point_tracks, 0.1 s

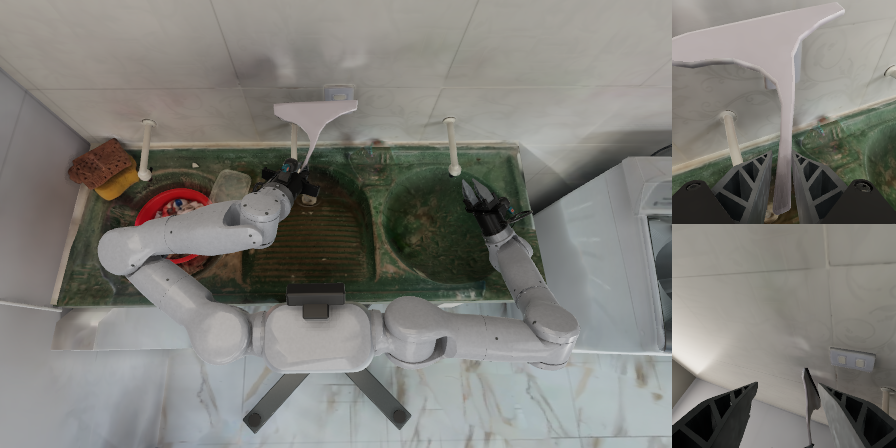R 360 -111 1006, -55 -81 -20, -27 -6 96, 41. L -83 -146 952, 28 -57 77, 94 33 -9, 13. Camera 1205, 1 -32 -95
0: (490.4, 218.9, 1.030)
1: (476.6, 182.2, 0.977)
2: (462.8, 183.4, 1.036)
10: (285.4, 190.8, 0.860)
11: (309.5, 169.1, 0.951)
12: (297.4, 164.9, 0.954)

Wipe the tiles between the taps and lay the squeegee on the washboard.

0: (490.4, 218.9, 1.030)
1: (476.6, 182.2, 0.977)
2: (462.7, 183.4, 1.036)
10: (312.2, 188.6, 0.871)
11: (332.8, 165.0, 0.957)
12: (325.6, 162.2, 0.959)
